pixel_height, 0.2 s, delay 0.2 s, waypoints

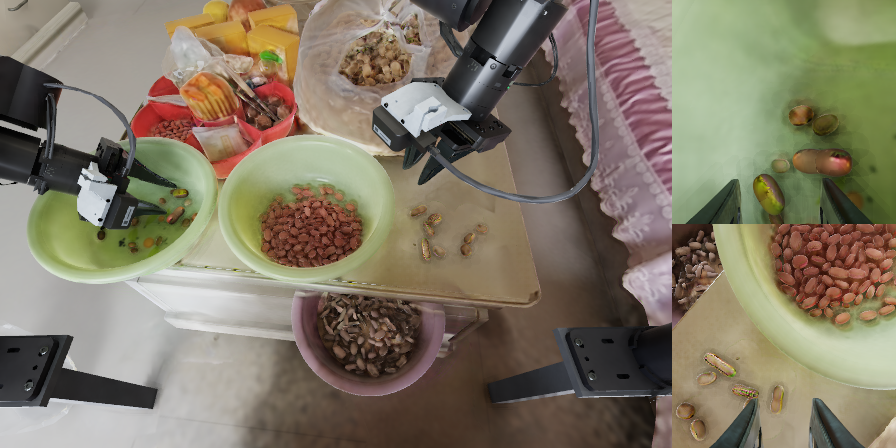R 105 304 272, -32 93 -16, -58 -6 81, 25. L -256 395 294, 68 71 18, -41 58 -71, 39. Camera 437, 1 85 53, 100 -1 0

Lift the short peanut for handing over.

R471197101513493475499 L163182060511501486508
